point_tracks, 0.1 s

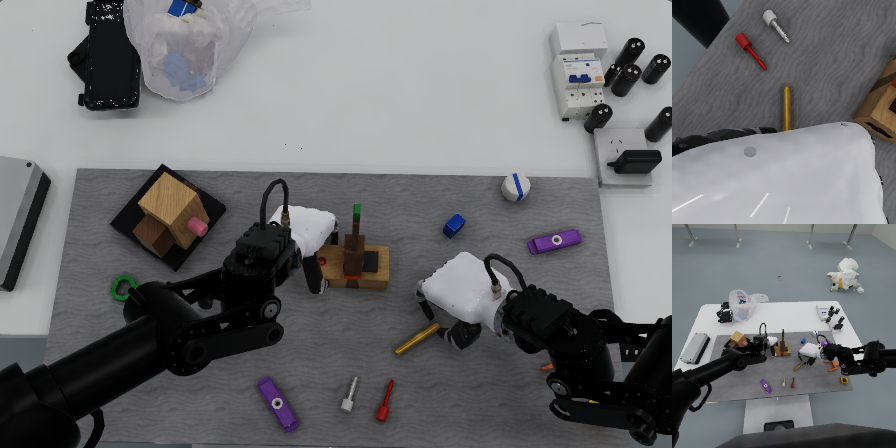R 132 135 911, -42 59 69, -54 -77 33, 16, tips -55 117 183, -63 160 203, -63 120 151, -83 124 141, -103 129 132. L -9 56 957, 46 53 71, 18 -84 51, 52, tips 35 104 188, 38 190 198, 43 127 147, 64 131 139, 85 135 132. Camera 977, 0 -36 -93
0: (486.4, 277.0, 0.828)
1: (442.8, 336.2, 0.905)
2: (427.2, 314.3, 0.917)
3: (-0.055, 0.117, 0.183)
4: (-0.063, 0.160, 0.203)
5: (-0.063, 0.120, 0.151)
6: (-0.083, 0.124, 0.141)
7: (-0.103, 0.129, 0.132)
10: (286.2, 218.2, 0.872)
11: (334.7, 242.2, 0.976)
12: (325.0, 286.8, 0.939)
13: (0.035, 0.104, 0.188)
14: (0.038, 0.190, 0.198)
15: (0.043, 0.127, 0.147)
16: (0.064, 0.131, 0.139)
17: (0.085, 0.135, 0.132)

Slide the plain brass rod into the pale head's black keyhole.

0: (498.1, 275.0, 0.836)
1: (449.3, 335.2, 0.908)
2: (432.3, 309.6, 0.921)
3: (-0.055, 0.118, 0.183)
4: (-0.063, 0.159, 0.203)
10: (286.1, 218.3, 0.872)
11: (331.5, 256.3, 0.964)
12: (328.1, 271.9, 0.951)
14: (0.038, 0.189, 0.198)
